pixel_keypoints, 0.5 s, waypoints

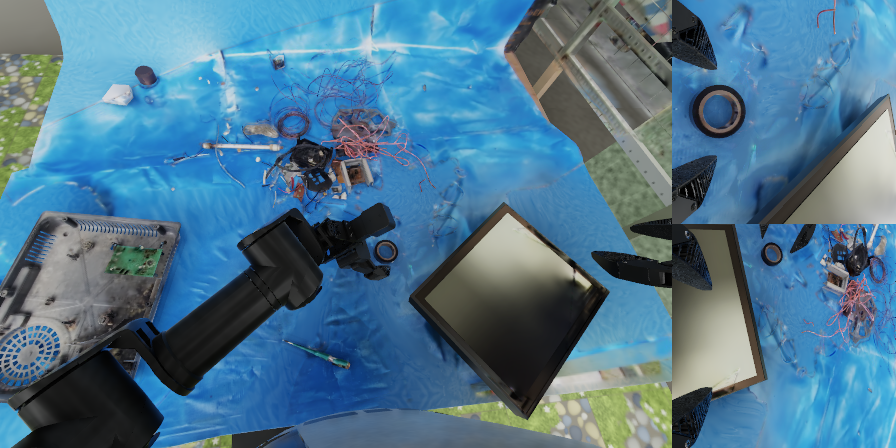R 442 26 461, -31 -14 94, 88 -41 23, 92. L 116 65 695, 63 13 76, 27 88 -38, 84. Camera 679, 9 -41 -91

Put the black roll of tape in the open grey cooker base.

L522535531556571527542510529
